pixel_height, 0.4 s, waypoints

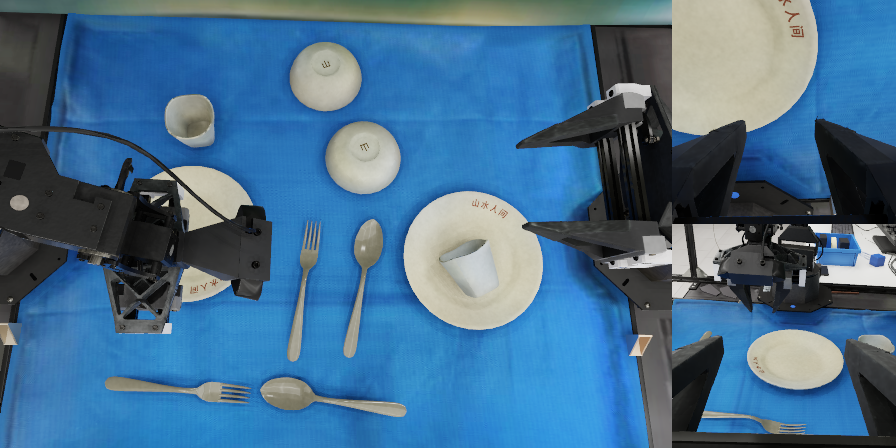R 182 366 125, -100 0 -2, -2 -3 100, 67. L -186 533 77, -13 99 0, -1 -1 -100, 37. Camera 678, 2 97 24, 100 -2 0

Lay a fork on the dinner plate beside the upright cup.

R542183312500500500500 L149353127499504475501
